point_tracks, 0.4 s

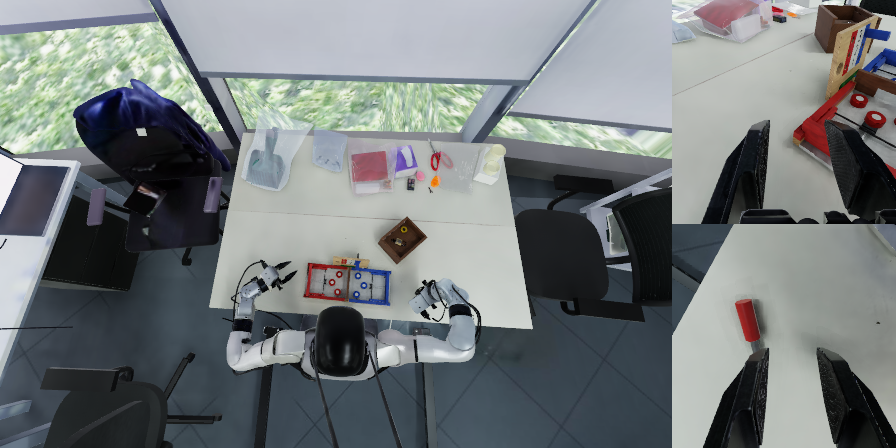R 310 271 1037, -18 40 90, -56 -79 24, 31. L -163 160 1030, 79 -46 41, 58 76 -28, 37. Camera 1122, 1 -32 -95
0: (436.0, 291.8, 0.929)
1: (424.2, 303.5, 1.031)
2: (415.6, 291.7, 1.043)
10: (262.2, 285.5, 0.981)
11: (295.9, 274.0, 1.022)
12: (287.5, 261.4, 1.038)

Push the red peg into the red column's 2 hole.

0: (437.4, 298.8, 0.917)
1: (428.3, 309.2, 1.021)
2: (418.1, 298.5, 1.032)
10: (261.1, 285.3, 0.979)
11: (294.7, 273.4, 1.021)
12: (286.0, 260.7, 1.036)
